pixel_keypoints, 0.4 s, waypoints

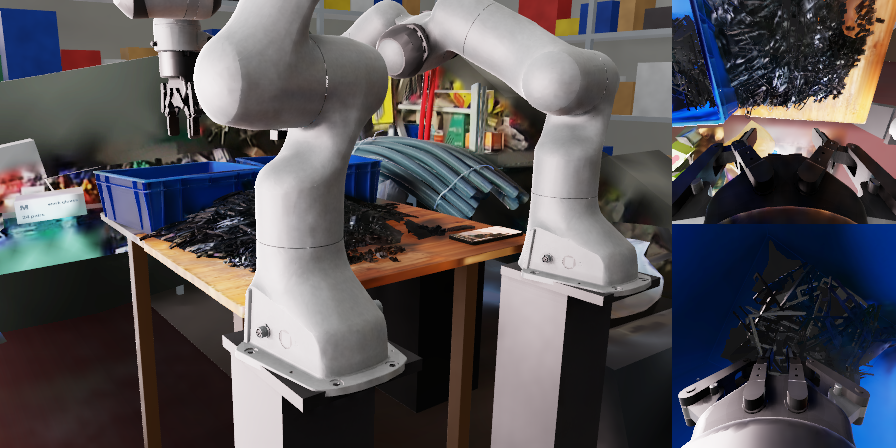R -97 -104 1692, -4 96 28, 52 -21 83, 22. L -299 -177 1185, 0 97 22, 62 17 -76, 85. Camera 337, 0 -97 -23

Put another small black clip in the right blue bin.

R469325475464393477471391473 L345272500361368500338363500
